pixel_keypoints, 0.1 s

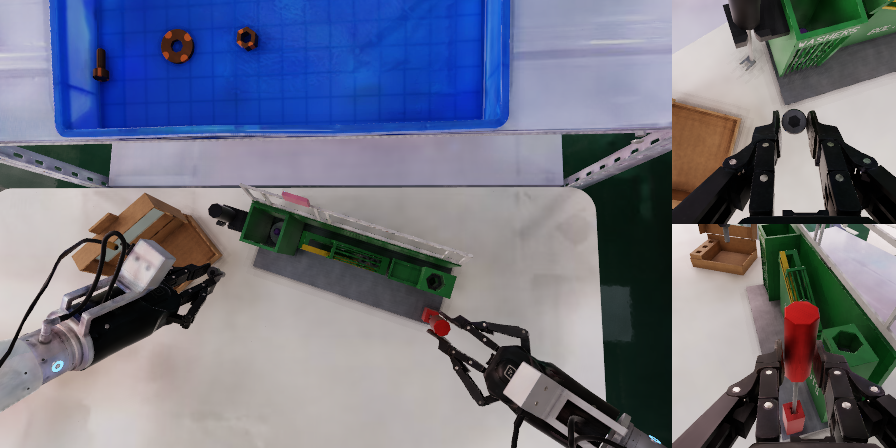R 153 148 669, -72 -44 54, 53 -84 3, 22. L -201 81 733, 44 -25 86, 80 54 -26, 19. Camera 870, -11 -10 -99

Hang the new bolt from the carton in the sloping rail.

R680727500600660500607643499 L333614474398579479391568472
